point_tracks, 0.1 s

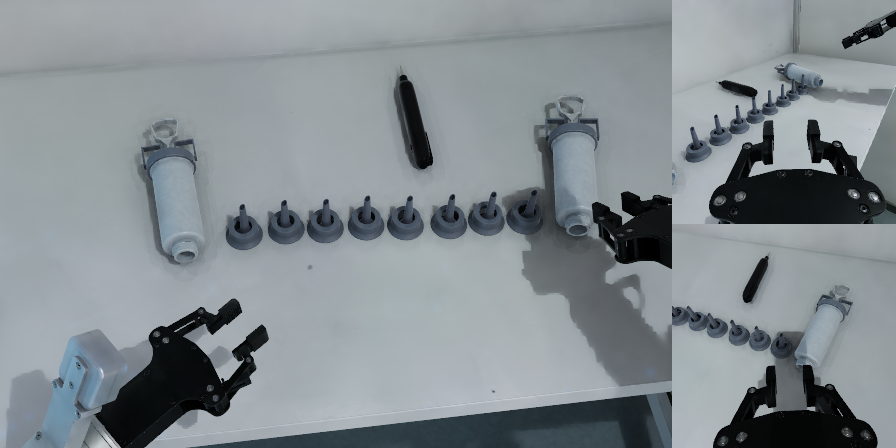R 257 -12 837, -36 -33 87, 91 -33 25, 24. L -83 90 789, 73 -60 32, 68 59 -43, 28. Camera 802, 0 -59 -81
0: (715.0, 258.9, 0.732)
1: (599.4, 218.9, 0.831)
2: (639.5, 202.9, 0.842)
10: (126.1, 422.9, 0.750)
11: (257.0, 347.0, 0.779)
12: (221.5, 311.0, 0.799)

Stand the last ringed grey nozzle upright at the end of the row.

done
